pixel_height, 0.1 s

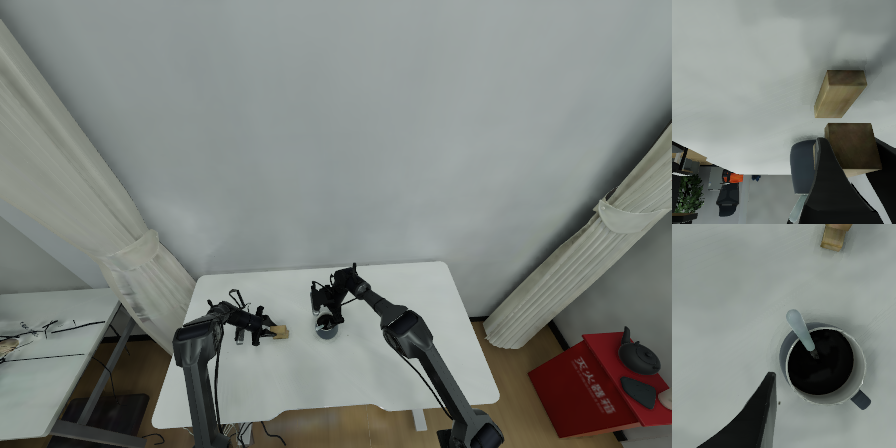R -49 976 461, -32 94 -12, -32 1 95, 99. L -260 1051 429, 63 78 4, -7 1 100, 28. Camera 1117, -1 73 69, 100 1 0

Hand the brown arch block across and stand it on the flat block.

R327314139501500500501 L273330066500500500484
